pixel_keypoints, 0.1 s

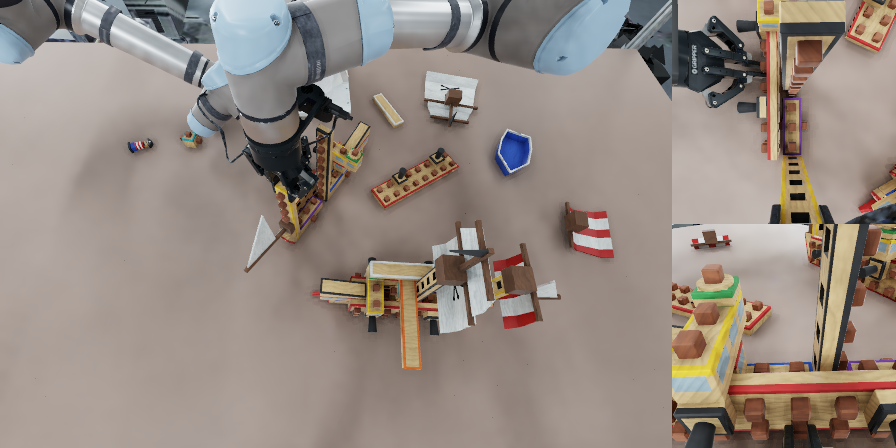R -69 -127 807, 63 65 42, -54 76 -36, 13. L -94 -62 570, -4 42 91, 84 50 -19, 32. Camera 704, 5 -42 -91

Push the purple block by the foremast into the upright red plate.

R442376500476425497471432503 L440388501453454506445446495
